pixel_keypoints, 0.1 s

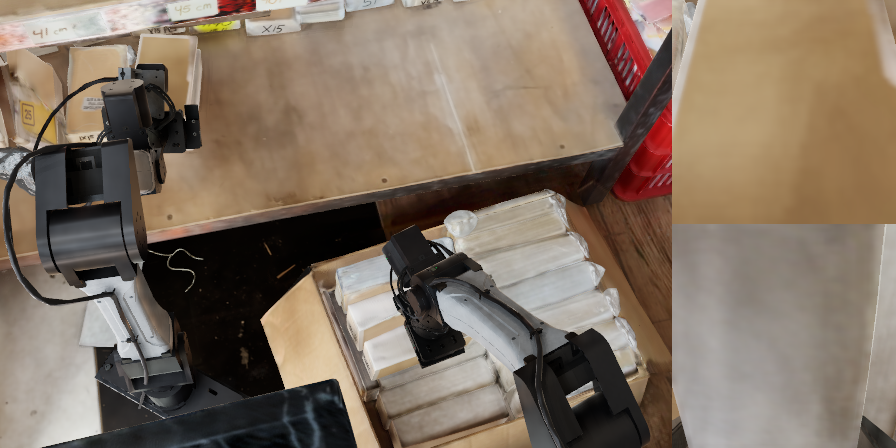R 132 167 1122, 0 38 92, 35 86 -36, 64. L -279 -174 1182, -3 -46 89, 100 -2 2, 96. Camera 1261, 0 -44 -90

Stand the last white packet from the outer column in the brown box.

R602619466581618469601692470 L311360463361315462302312465
